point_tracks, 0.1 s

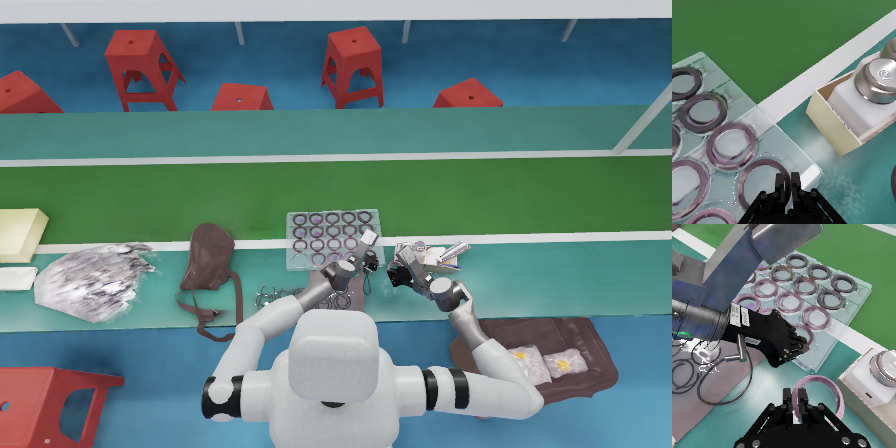R 192 166 1391, -51 -15 85, 75 -55 35, 7. L 143 129 1496, 52 -13 85, 78 49 -40, 7. Camera 1359, 1 -53 -85
0: (414.2, 281.1, 1.290)
1: (388.3, 273.9, 1.386)
2: (393.7, 269.3, 1.396)
10: (359.2, 265.1, 1.395)
11: (377.1, 260.2, 1.491)
12: (371.2, 256.4, 1.502)

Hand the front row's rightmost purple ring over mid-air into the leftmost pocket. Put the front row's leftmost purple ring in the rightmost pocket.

0: (414.2, 281.1, 1.290)
1: (389.0, 273.3, 1.388)
2: (393.0, 269.9, 1.395)
10: (359.9, 265.3, 1.394)
11: (377.0, 259.9, 1.491)
12: (372.7, 257.1, 1.499)
